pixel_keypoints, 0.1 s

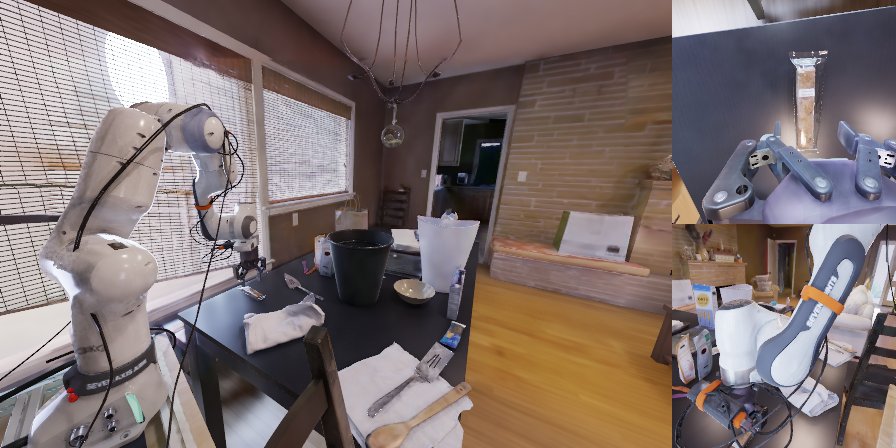R -366 254 1012, -2 97 23, 64 -16 75, 71. Camera 544, 1 -97 -23

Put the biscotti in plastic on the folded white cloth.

R414548500405594495426581504
